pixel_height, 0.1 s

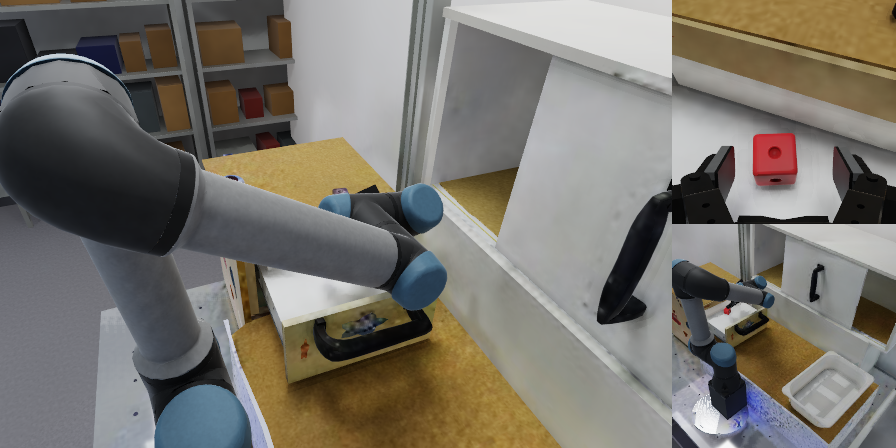R 8 579 746, -46 71 53, 76 -1 66, 58. Camera 768, 0 57 82, 100 0 0

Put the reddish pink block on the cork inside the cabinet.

R334251184500497502500
